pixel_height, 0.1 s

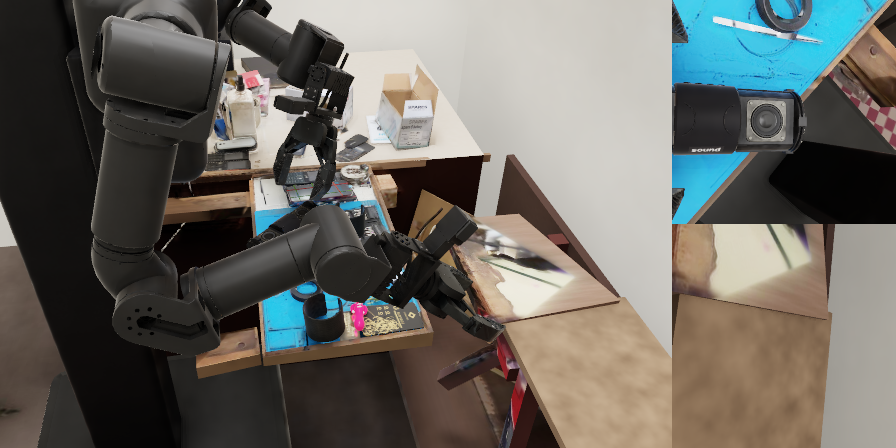R 258 740 750, 76 60 23, 29 -1 -96, 108. L -83 724 1078, -31 87 -39, -79 0 62, 88. Camera 836, 0 60 80, 100 0 0

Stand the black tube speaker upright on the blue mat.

L293206087500500501501
